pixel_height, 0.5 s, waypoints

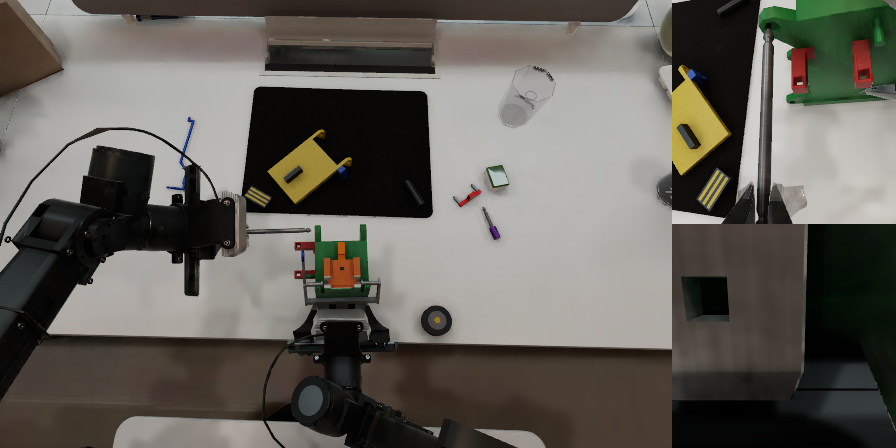R 10 726 132, -1 26 96, 100 -1 1, 76. L -141 590 211, 65 73 22, 3 26 -96, 6. Camera 756, 0 94 35, 100 0 0

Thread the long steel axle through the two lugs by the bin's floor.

R341303031500500500460 L243232165499500500494
